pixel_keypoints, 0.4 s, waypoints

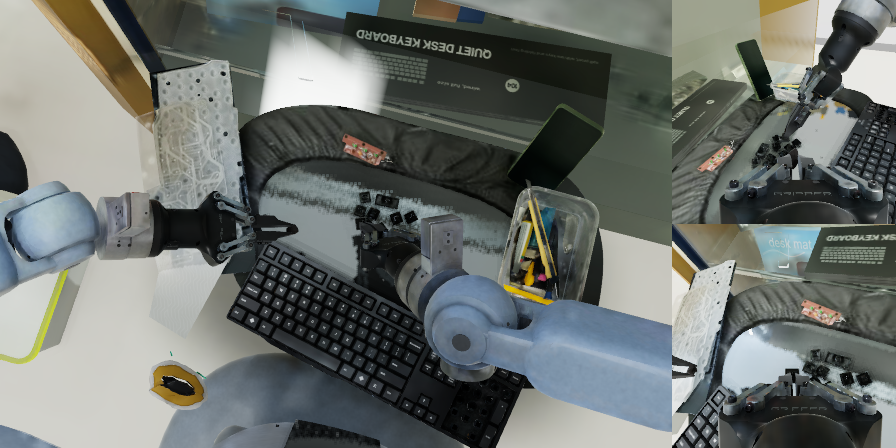R 39 2 1029, -35 -33 88, 94 -12 32, 4. L -63 7 980, 88 1 48, 9 98 -18, 9. Camera 1095, 0 -18 -98

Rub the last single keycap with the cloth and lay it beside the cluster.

R657591498588541481599539484 L456528525536540523535518521
